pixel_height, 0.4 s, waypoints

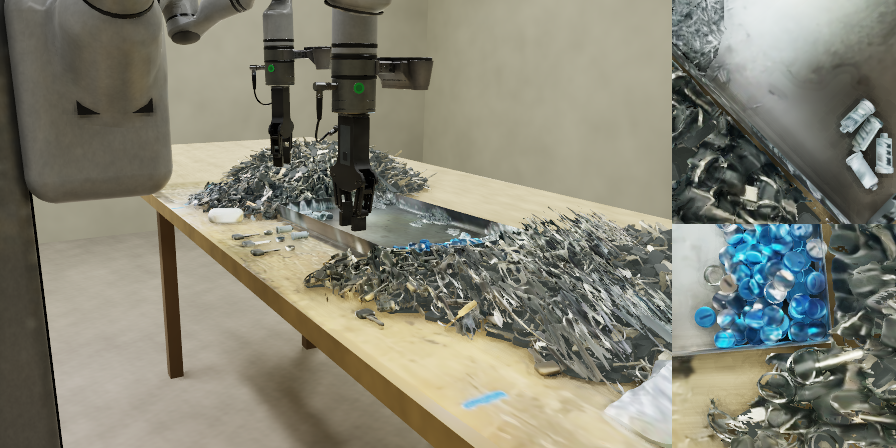R 22 202 825, 0 100 -1, 46 -1 -89, 26. L -105 182 1249, 1 100 0, -23 0 -97, 41. Camera 298, 0 25 97, 100 0 0

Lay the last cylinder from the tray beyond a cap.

R355219097500501500501 L307172090499459500501
